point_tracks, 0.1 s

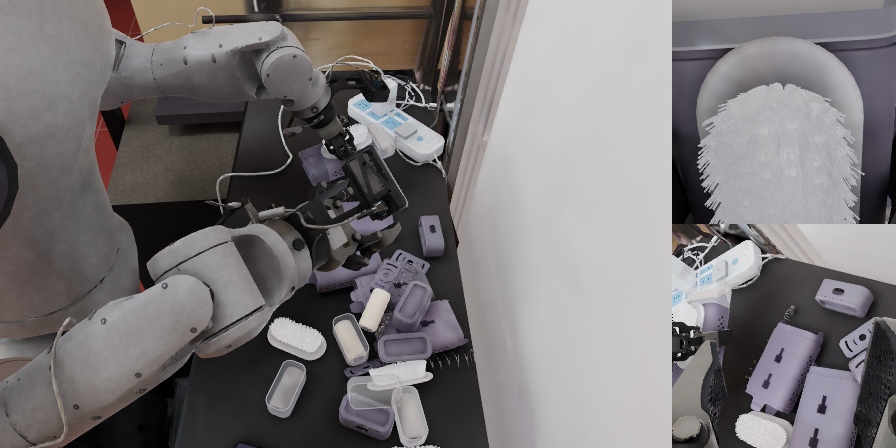R 47 -19 642, 65 -33 68, 50 86 -6, 59. L 28 -128 979, 45 47 75, 34 69 -64, 84. Camera 753, 0 -65 -76
0: (305.9, 243.8, 0.560)
1: (358.0, 180.5, 0.644)
2: (390.9, 236.5, 0.639)
10: (320.3, 114.0, 0.888)
11: (361.5, 172.7, 0.945)
12: (341.4, 138.3, 1.012)

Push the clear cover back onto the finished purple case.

0: (305.9, 243.9, 0.560)
1: (357.6, 180.0, 0.644)
2: (391.1, 237.1, 0.639)
10: (326.5, 116.4, 0.908)
11: (358.4, 165.9, 0.987)
12: (341.7, 145.9, 1.025)
